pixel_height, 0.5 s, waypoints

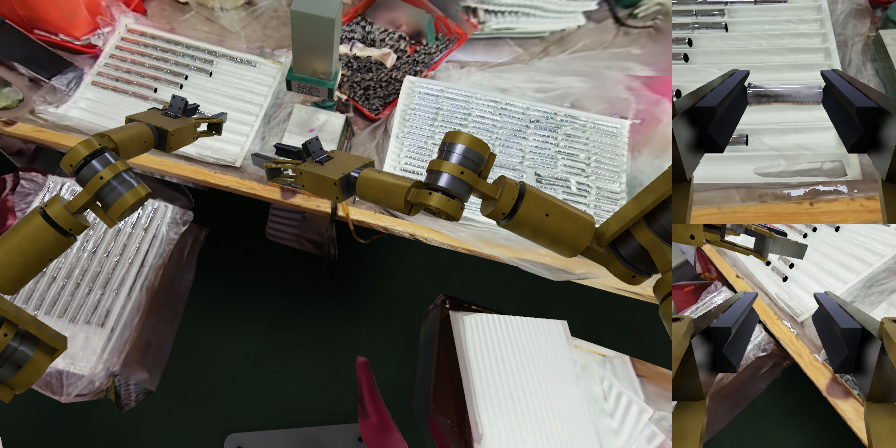R -88 745 467, -66 53 52, 73 30 62, 39. L -226 811 604, 23 67 70, 95 0 -31, 49. Camera 915, 4 91 41, 100 -5 0

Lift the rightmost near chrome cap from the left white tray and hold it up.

R269155171500500500501 L211113108499494487490
